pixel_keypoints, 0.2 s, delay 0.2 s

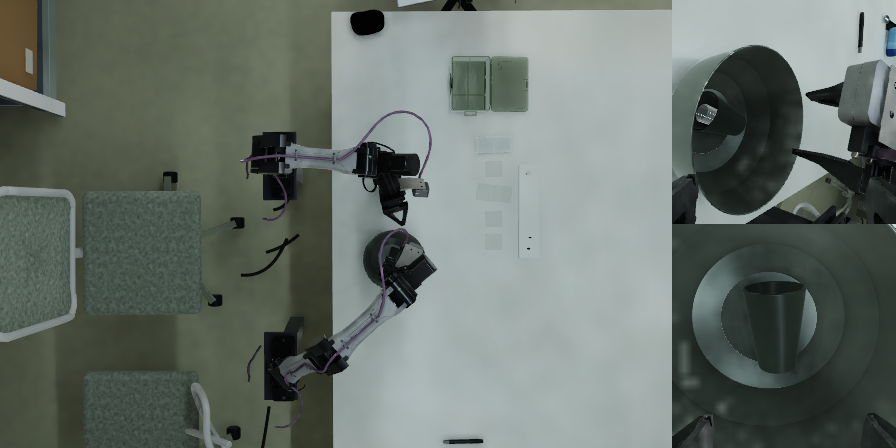R 181 128 1837, 7 -19 98, 92 38 1, 56. L 176 -29 1757, 35 75 57, 1 60 -80, 67. Camera 1987, -1 2 -100

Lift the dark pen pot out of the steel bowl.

R561579521550556520571569520 L551433501565500499562470502
